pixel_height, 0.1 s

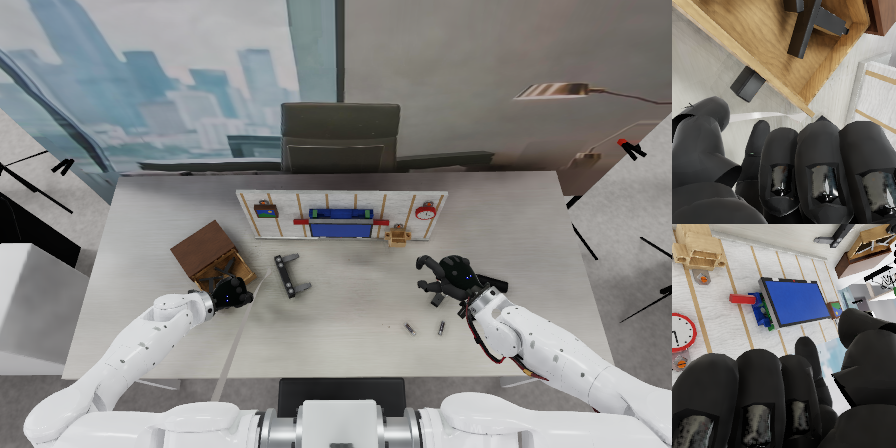R 194 953 341, -85 52 4, 4 15 -99, 26, tips -19 -130 192, -9 -162 192, -19 -118 105, -9 -115 98, 5 -116 88. L -316 1179 354, -11 98 14, 77 0 64, 27, tips -20 138 199, -13 167 193, -13 122 113, 1 121 103, 13 122 91. Camera 1233, -1 89 45, 100 2 0

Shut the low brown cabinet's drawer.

R420275280500500500502t500500500i500500500 L239299047501501500502t501501500i500499500r500500500l500500500
